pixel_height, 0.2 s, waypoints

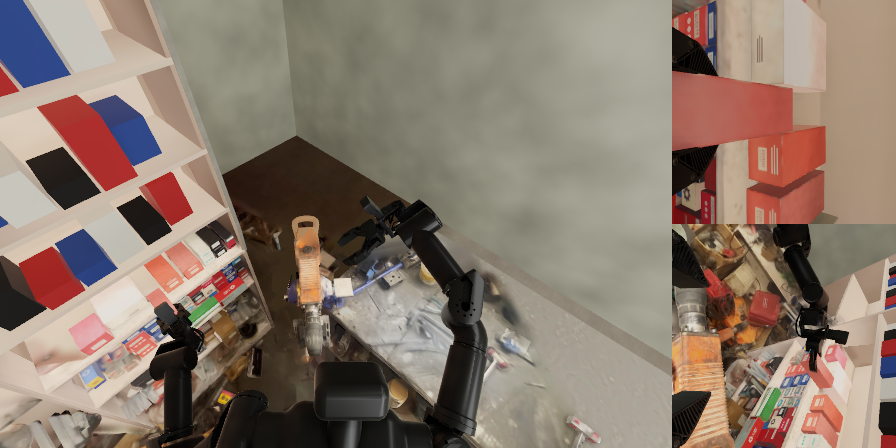R 23 837 581, -79 55 -27, -17 23 96, 89. L -667 1151 515, -66 47 58, 67 1 75, 53. Camera 1206, 1 76 65, 100 -1 0

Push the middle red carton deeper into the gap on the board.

R340255369500500499499 L166309047500501501460
